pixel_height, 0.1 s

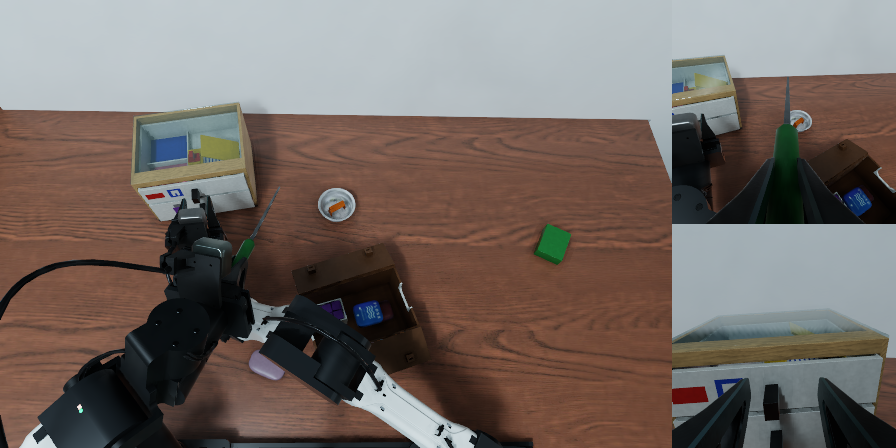R -269 733 419, -13 -13 98, 99 5 13, 45. L -140 570 229, 25 39 89, 97 -10 -23, 16. Camera 879, -1 89 46, 100 1 0

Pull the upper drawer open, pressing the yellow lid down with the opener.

R194213123499502495499 L234252310499484504484
